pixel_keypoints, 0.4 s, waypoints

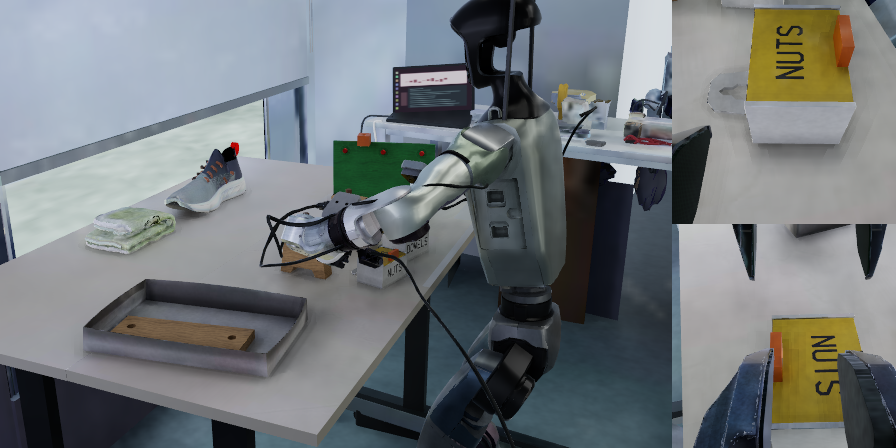R 113 8 1372, -57 59 -57, -79 -19 59, 24. L 41 58 1310, 54 25 80, 79 19 -59, 73. Camera 549, 0 -94 -33

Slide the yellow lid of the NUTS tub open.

R595450490573509489553502489 L485526500547559499501540501
